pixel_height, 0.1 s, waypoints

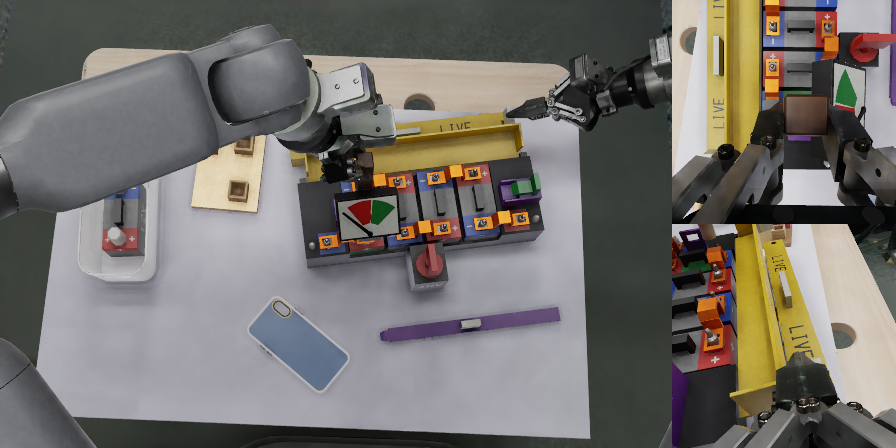R 251 1127 468, -85 52 -3, -3 1 100, 0. L 37 1001 344, 38 92 3, 12 -1 -99, 22. Camera 1230, 0 97 26, 100 0 0

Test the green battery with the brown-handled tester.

R511115103500500500500 L364168224502500501478
